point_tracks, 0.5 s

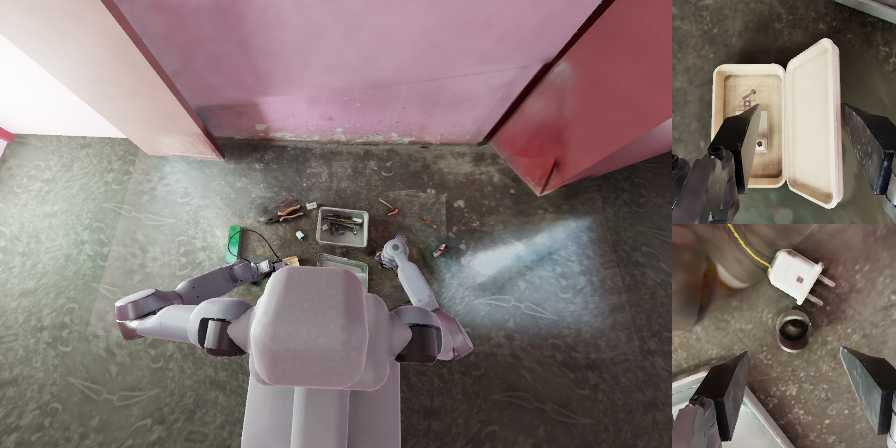R 232 193 1367, 0 30 95, 85 51 -16, 59. L -226 221 1349, 49 11 87, 30 91 -28, 49. Camera 1433, -1 -30 -95
0: (388.1, 259.4, 1.253)
1: (376.8, 259.6, 1.373)
2: (391.0, 268.2, 1.361)
10: (271.6, 271.2, 1.245)
11: (290.6, 277.2, 1.339)
12: (287.0, 263.4, 1.358)

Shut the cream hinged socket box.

0: (388.1, 259.5, 1.253)
1: (376.9, 259.8, 1.373)
2: (390.9, 268.2, 1.361)
10: (267.1, 257.5, 1.282)
11: (285.8, 264.9, 1.376)
12: (282.4, 251.5, 1.397)
